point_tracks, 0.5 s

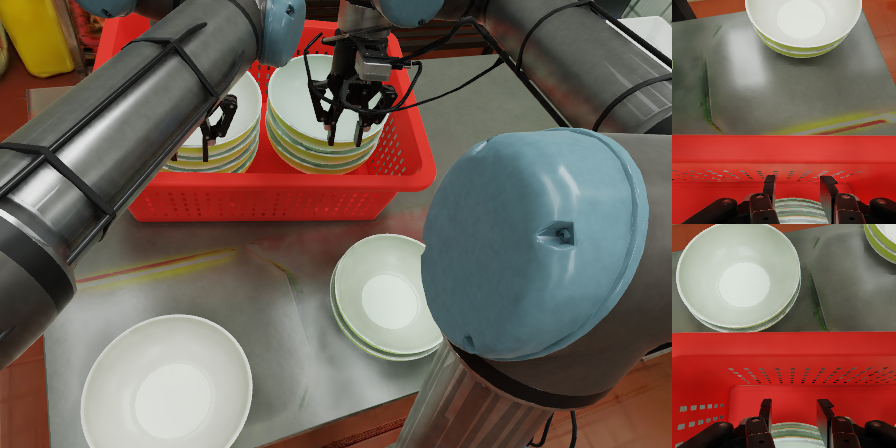R 14 -141 770, -15 74 66, -97 1 -23, 40. L -219 -109 708, -15 76 63, -97 1 -24, 40. Camera 775, 19 -53 -83
0: (357.2, 67.2, 0.691)
1: (362.1, 138.1, 0.777)
2: (326.4, 136.9, 0.764)
10: (185.5, 75.2, 0.632)
11: (169.1, 151.3, 0.701)
12: (210.7, 152.3, 0.715)

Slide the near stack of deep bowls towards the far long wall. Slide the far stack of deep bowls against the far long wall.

0: (346.5, 83.9, 0.757)
1: (352.7, 149.2, 0.839)
2: (319.4, 148.3, 0.825)
10: (187.6, 60.9, 0.689)
11: (172.2, 134.1, 0.754)
12: (211.0, 135.2, 0.768)
